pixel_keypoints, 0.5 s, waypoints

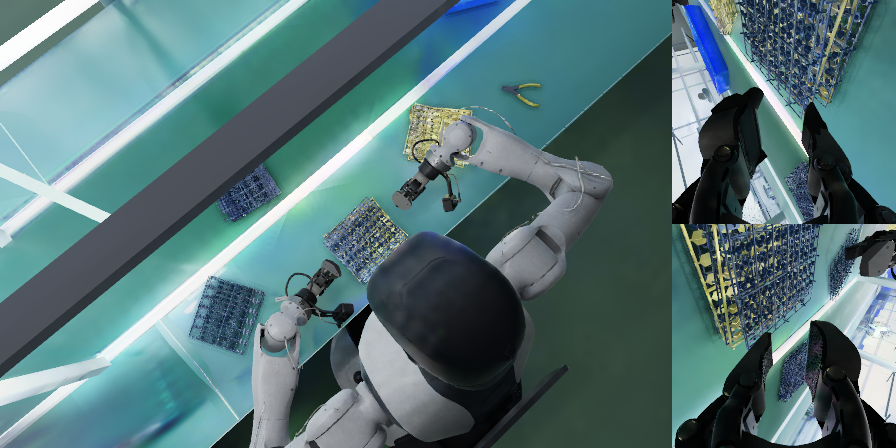R 181 -58 1277, -57 70 43, -37 25 -89, 26. L -13 128 1273, 53 -56 63, -33 54 77, 27. Camera 1394, 0 -17 -99

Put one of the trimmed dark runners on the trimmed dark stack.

R591422500566466503562472497 L474617498497582496502572502
